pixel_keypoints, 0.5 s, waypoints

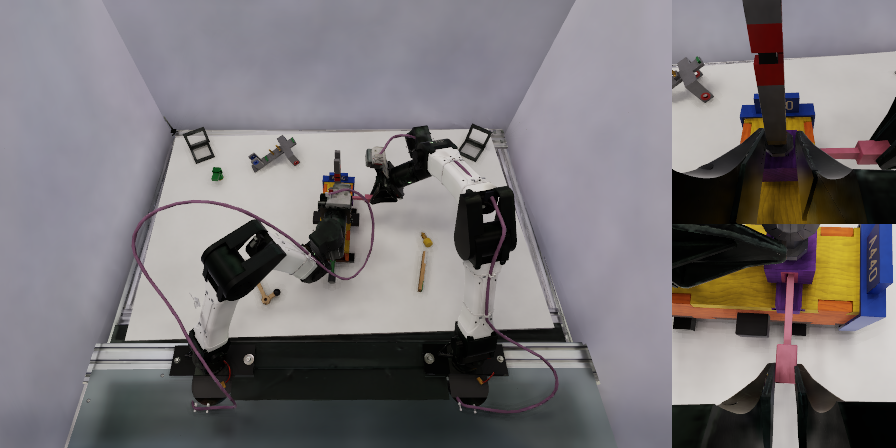R 104 -76 1038, -82 30 49, -1 -86 52, 16. L 6 -85 1005, 8 -90 43, 100 7 -4, 26. Camera 961, -1 -51 -86

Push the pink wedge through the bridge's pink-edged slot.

R575437499535464503536455495 L499514499512453499492451499
